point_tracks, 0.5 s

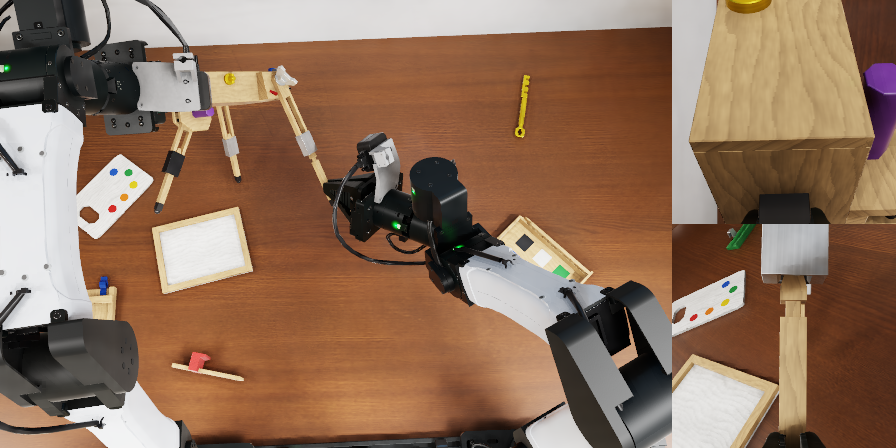R -5 -52 816, -81 -33 48, 58 -47 66, 7. L -216 -171 720, 31 -20 93, 8 98 19, 14. Camera 896, 0 -37 -93
0: (403.8, 214.5, 0.759)
1: (326.8, 192.1, 0.808)
2: (337.6, 184.3, 0.825)
10: (103.5, 88.8, 0.608)
11: (170.5, 104.5, 0.723)
12: (166.9, 77.3, 0.717)

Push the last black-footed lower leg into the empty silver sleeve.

0: (400.5, 211.4, 0.757)
1: (325.5, 187.2, 0.808)
2: (333.7, 181.7, 0.822)
10: (103.5, 88.9, 0.608)
11: (169.7, 99.0, 0.722)
12: (167.6, 83.1, 0.718)
